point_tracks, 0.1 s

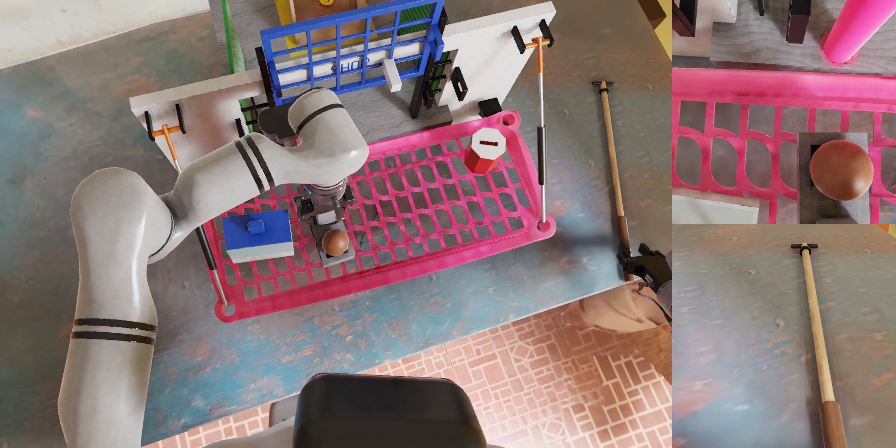R 566 51 989, 2 -46 89, 100 2 -1, 35. L -17 -21 847, -2 24 97, 95 -30 9, 49. Camera 992, 0 -29 -96
0: (669.2, 287.2, 0.883)
1: (620.2, 250.8, 0.990)
2: (649.2, 251.4, 0.989)
10: (325.0, 188.5, 0.730)
11: (345.5, 204.7, 0.850)
12: (305.0, 217.4, 0.844)

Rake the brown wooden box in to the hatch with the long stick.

0: (661.8, 280.0, 0.899)
1: (614.2, 244.7, 1.005)
2: (642.2, 245.3, 1.005)
10: (324.9, 188.4, 0.730)
11: (345.7, 204.5, 0.850)
12: (304.6, 217.4, 0.844)
